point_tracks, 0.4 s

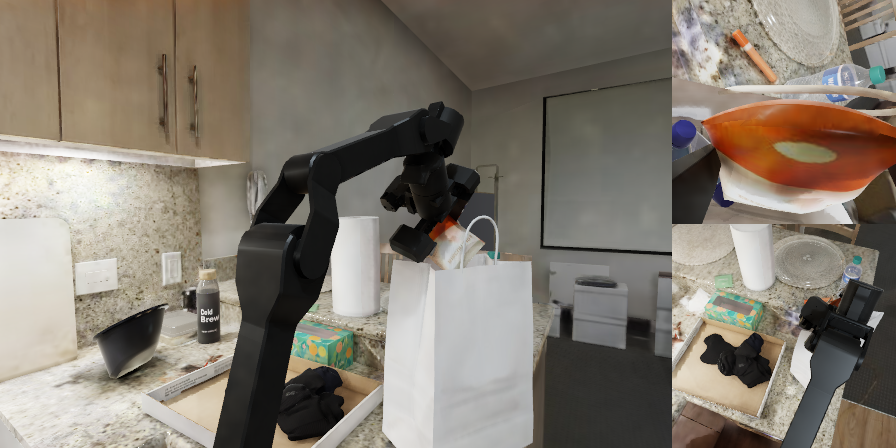R 190 18 655, 35 57 75, 62 -74 27, 76. Camera 443, -1 -100 -6
0: (431.4, 192.1, 0.565)
1: (426.8, 254.6, 0.642)
2: (455.7, 214.7, 0.668)

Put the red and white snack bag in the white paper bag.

0: (431.7, 191.7, 0.565)
1: (425.5, 256.3, 0.640)
2: (457.4, 212.5, 0.669)
